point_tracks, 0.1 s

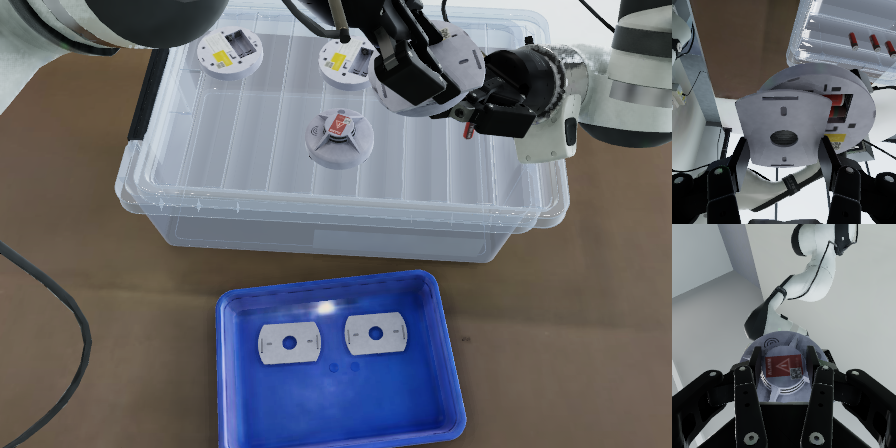R 83 -124 598, -76 18 -62, 56 65 -51, 45. L 86 -135 539, 60 33 73, -14 -86 50, 60. Camera 910, -1 -50 -87
0: (501.5, 86.6, 0.672)
1: (402.9, 74.1, 0.614)
2: (447.0, 112.0, 0.581)
10: (355.1, -20.9, 0.451)
11: (427.8, 31.7, 0.559)
12: (448.4, 101.0, 0.518)

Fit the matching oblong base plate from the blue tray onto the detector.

0: (501.4, 86.5, 0.672)
1: (415.8, 85.2, 0.604)
2: (433.0, 100.1, 0.591)
10: (341.6, -42.9, 0.453)
11: (419.5, 25.4, 0.552)
12: (431.4, 59.3, 0.532)
